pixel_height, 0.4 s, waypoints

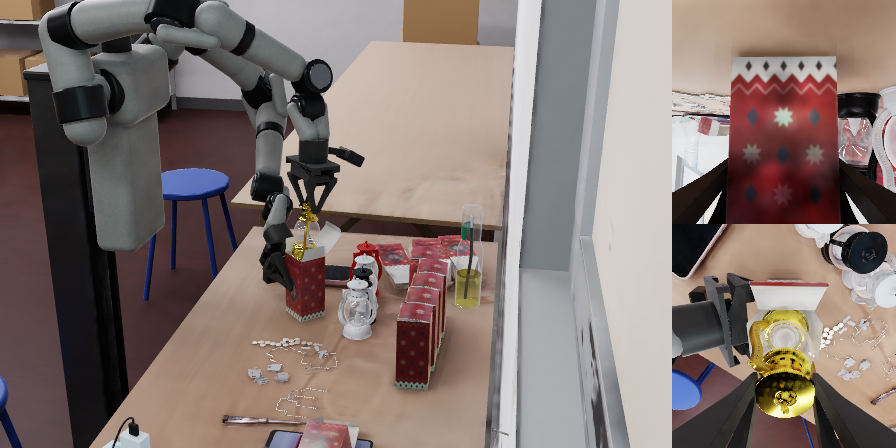R -49 619 1658, -6 100 -6, 55 -2 -83, 37. L -67 783 1654, 44 54 -72, 85 2 53, 58. Camera 850, 0 37 93, 100 0 0

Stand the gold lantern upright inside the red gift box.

R306207232508500488490 L303282070500500500495
